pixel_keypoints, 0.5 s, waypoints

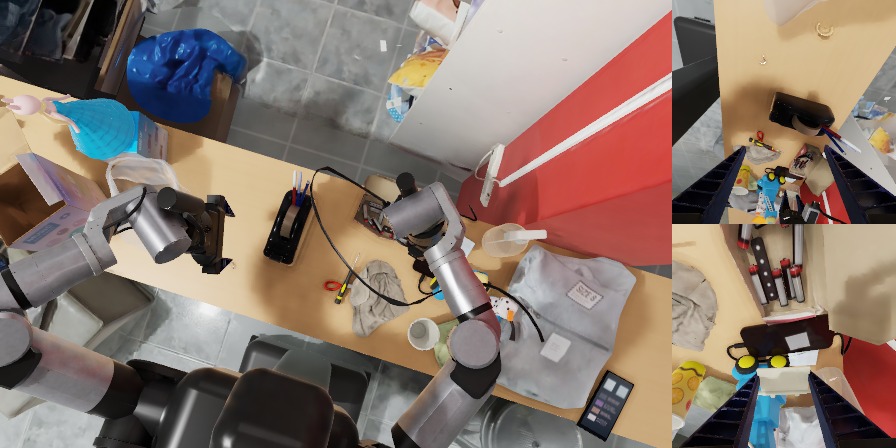R 233 43 1231, 21 22 95, 56 -83 8, 54. L -228 29 1102, 19 11 97, 4 -99 11, 92. Camera 1338, -2 -11 -99

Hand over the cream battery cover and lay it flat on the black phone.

R589515552592539547597522544 L370512500396480500393561500
